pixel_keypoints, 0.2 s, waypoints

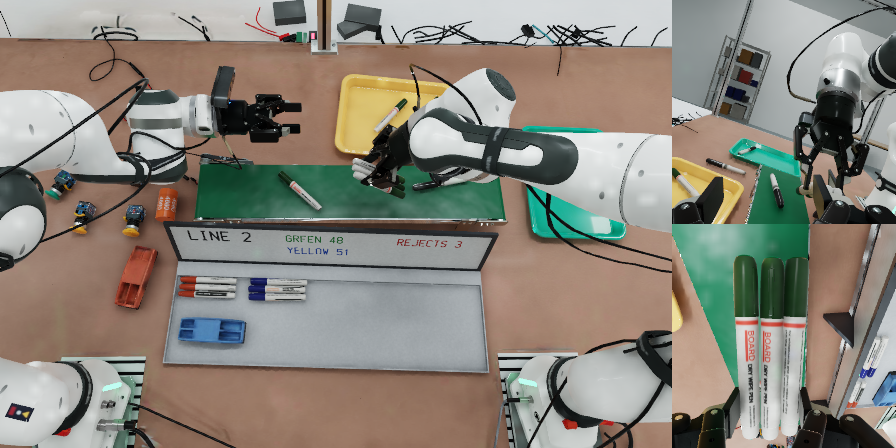R 68 -117 973, -56 32 77, -6 91 -42, 51. L -80 -231 955, 100 0 3, 2 76 -65, 76. Camera 1092, 3 -34 -94

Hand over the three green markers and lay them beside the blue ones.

R578381500535404483534421499 L409342500463364498464322502
